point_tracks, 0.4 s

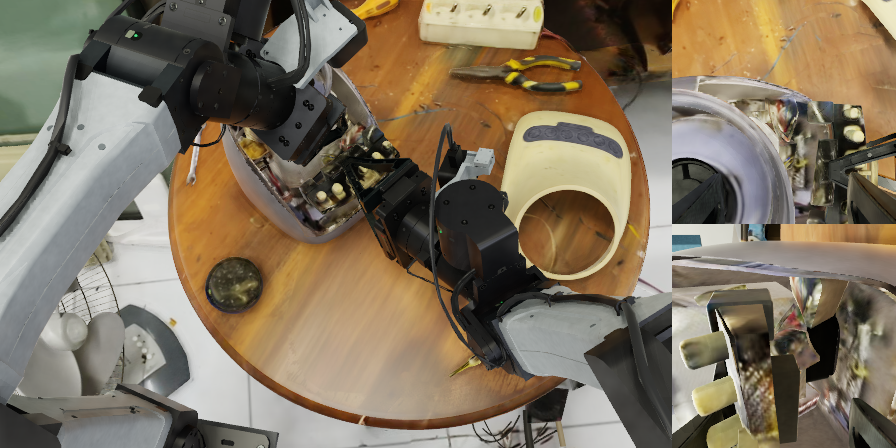R 29 -45 703, -61 -52 59, 29 55 78, 60. L -20 -114 633, 45 -5 89, 69 65 -31, 61. Camera 730, -8 -37 -93
0: (439.6, 242.1, 0.632)
1: (352.5, 160.8, 0.672)
2: (371.2, 204.5, 0.735)
10: (246.2, 92.3, 0.526)
11: (343.6, 133.8, 0.620)
12: (288.5, 85.3, 0.646)

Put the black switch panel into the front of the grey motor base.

0: (442.0, 250.1, 0.638)
1: (361.0, 183.4, 0.698)
2: (371.0, 205.3, 0.728)
10: (246.3, 92.2, 0.526)
11: (343.5, 133.7, 0.621)
12: (288.7, 85.6, 0.646)
